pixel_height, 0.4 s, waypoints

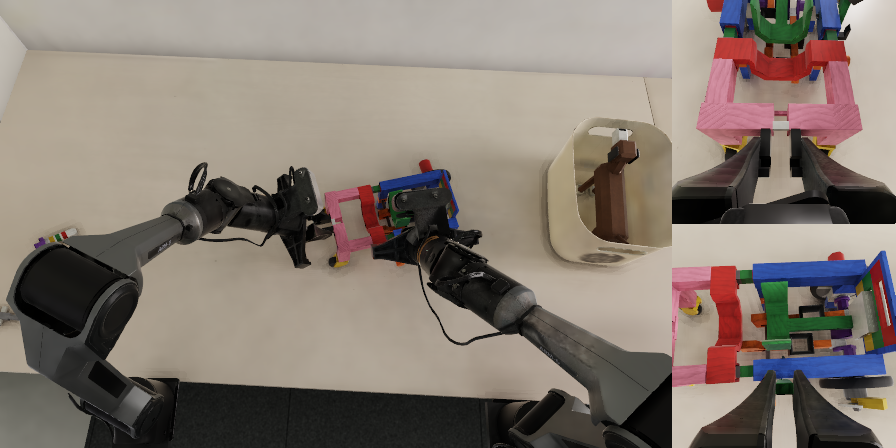R 131 753 282, -8 84 54, 99 0 15, 11. L -22 787 311, 64 75 16, 23 0 -97, 28. Camera 878, 0 93 37, 100 0 0

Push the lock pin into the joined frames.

R409235123505501476489 L323226091500501500472
